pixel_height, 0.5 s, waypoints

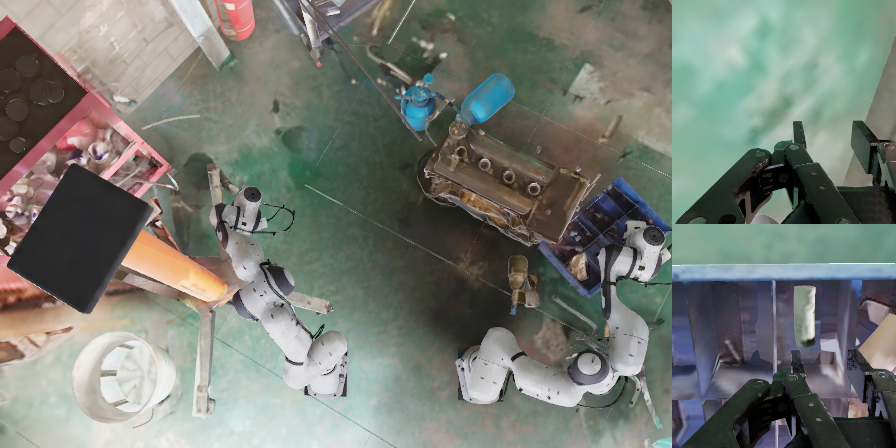R 821 2388 391, 0 100 -1, -78 -1 -63, 37. L -690 2497 588, -46 89 -6, -80 -44 -40, 40. Camera 2567, -10 97 22, 99 10 0

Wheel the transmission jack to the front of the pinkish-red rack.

R618255178500500500499 L227221070499499501501
